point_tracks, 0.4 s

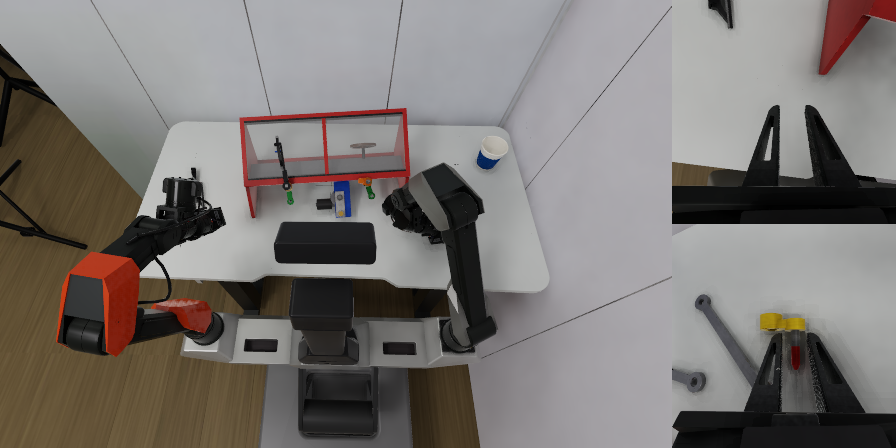R 331 15 989, 84 14 52, -4 98 -20, 21. L -311 -12 891, 3 -16 99, 97 -25 -7, 21. Camera 892, -2 -48 -87
0: (422.5, 223.2, 0.926)
1: (452.4, 222.2, 0.993)
2: (452.8, 236.3, 0.985)
10: (194.0, 227.6, 0.772)
11: (221.6, 217.4, 0.889)
12: (206.6, 221.4, 0.892)

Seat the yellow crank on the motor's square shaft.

0: (423.4, 223.3, 0.926)
1: (453.2, 225.9, 0.991)
2: (453.3, 232.8, 0.987)
10: (194.0, 227.6, 0.772)
11: (221.5, 217.4, 0.889)
12: (206.6, 221.4, 0.892)
